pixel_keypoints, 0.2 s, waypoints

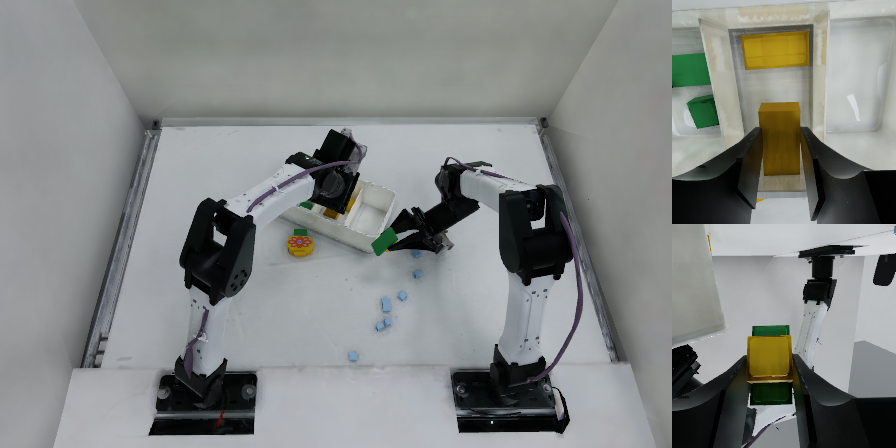R 122 38 973, -80 54 28, 36 79 -49, 31. L -2 -49 1057, 23 5 97, 89 38 -23, 31. Camera 969, 0 -52 -86

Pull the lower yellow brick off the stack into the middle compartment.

R601481500553520492557531508 L488471528504480529497475522
